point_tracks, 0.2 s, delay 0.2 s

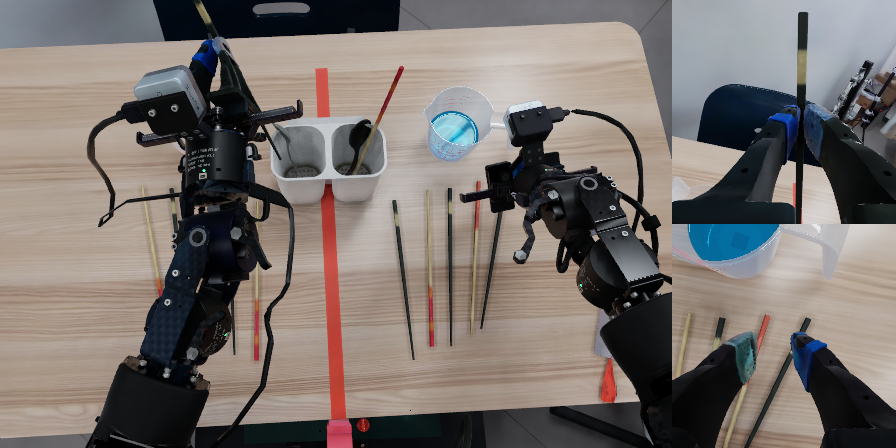R 229 -70 721, -7 -27 96, 98 -21 1, 21. L -117 -173 512, -7 -97 24, 96 -13 -25, 5. Camera 754, 1 -28 -96
0: (542.9, 190.4, 0.606)
1: (488.8, 175.7, 0.721)
2: (518.2, 169.3, 0.721)
10: (217.5, 162.1, 0.484)
11: (227.2, 42.9, 0.509)
12: (204.5, 48.2, 0.515)

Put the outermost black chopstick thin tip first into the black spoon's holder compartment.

0: (533.9, 200.0, 0.625)
1: (488.7, 186.0, 0.742)
2: (519.0, 186.2, 0.742)
10: (233.2, 163.4, 0.495)
11: (240.1, 43.5, 0.514)
12: (221.5, 47.3, 0.519)
